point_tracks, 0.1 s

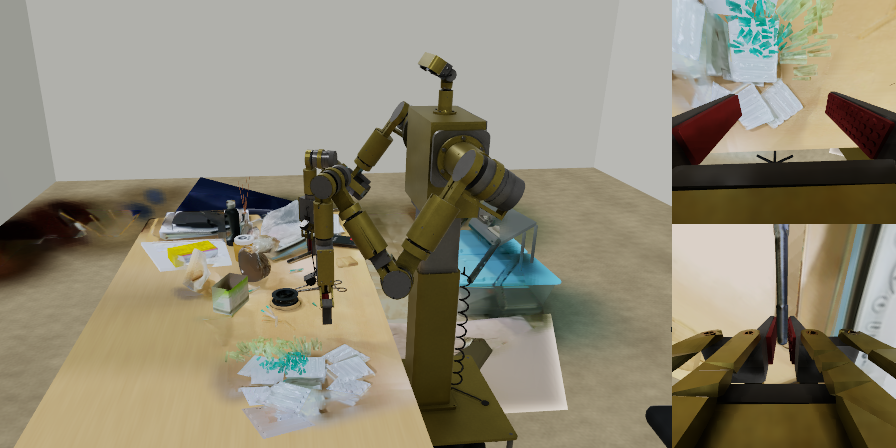R -87 94 2191, 2 93 36, -72 -24 66, 12. L -26 235 1527, 1 94 35, -9 -35 93, 83. Camera 862, 0 -94 -34
0: (311.5, 219.0, 2.148)
1: (315.4, 250.5, 2.180)
2: (309.5, 248.2, 2.201)
10: (324.9, 272.8, 1.485)
11: (324.6, 305.5, 1.575)
12: (327.4, 325.1, 1.478)

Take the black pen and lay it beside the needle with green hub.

0: (310.7, 215.8, 2.147)
1: (315.2, 248.0, 2.169)
2: (310.1, 246.2, 2.191)
10: (325.1, 273.2, 1.482)
11: (324.7, 305.9, 1.572)
12: (327.5, 325.6, 1.476)
